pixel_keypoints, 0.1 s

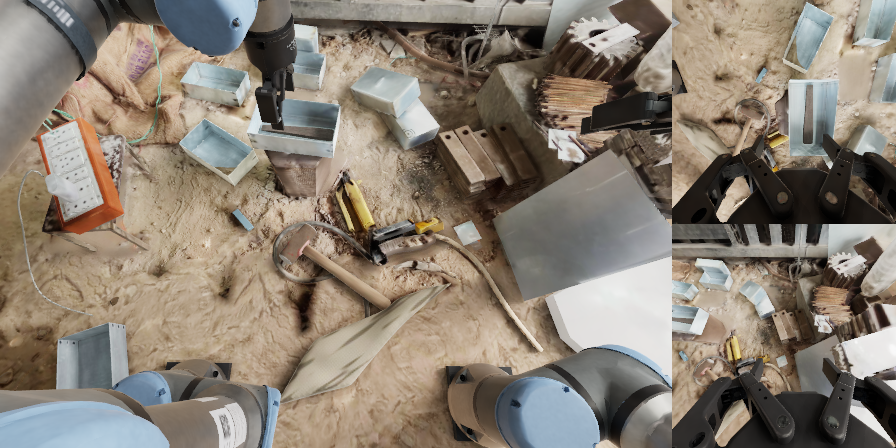R 377 -129 411, 0 -11 99, 100 1 0, 87. L -96 -213 568, -1 38 92, 14 -91 38, 87. Camera 754, 0 -40 -92

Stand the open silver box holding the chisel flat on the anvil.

R877318500737356500820357500 L435238489453292493441363490
